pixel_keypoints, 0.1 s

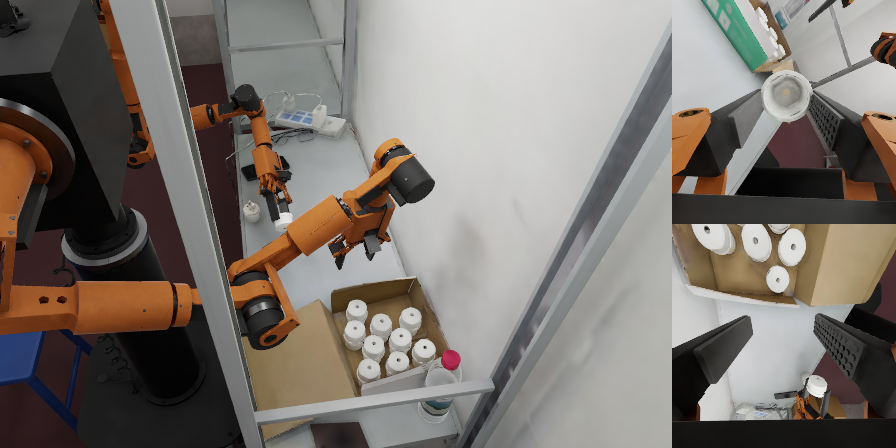R 39 77 1043, -15 59 79, -91 24 -35, 64. L -133 -12 1182, 25 89 -38, -42 -26 -87, 47. Camera 1008, 1 -69 -72

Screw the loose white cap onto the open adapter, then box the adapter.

R515493507514515520479536511 L428435515436476501447492488
